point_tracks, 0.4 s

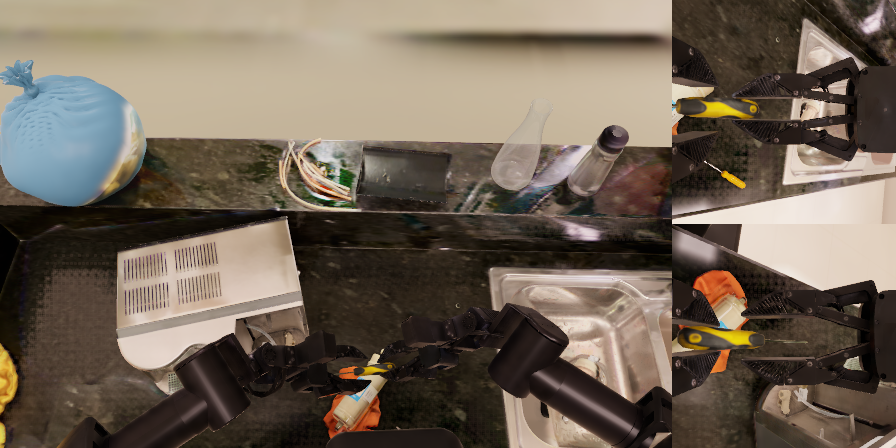R 103 290 1094, -62 46 63, -14 -86 49, 22. L 52 296 1089, 77 22 60, 14 86 -49, 42. Camera 1298, -2 -49 -87
0: (430.5, 348.7, 1.018)
1: (389.0, 377.7, 1.084)
2: (385.2, 357.2, 1.105)
10: (314.5, 367.7, 1.017)
11: (364.2, 386.4, 1.074)
12: (359.3, 356.0, 1.104)

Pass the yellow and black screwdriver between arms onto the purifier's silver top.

0: (430.5, 348.7, 1.019)
1: (388.0, 372.3, 1.090)
2: (386.2, 362.5, 1.099)
10: (316.8, 367.6, 1.019)
11: (366.4, 386.4, 1.076)
12: (361.4, 355.6, 1.106)
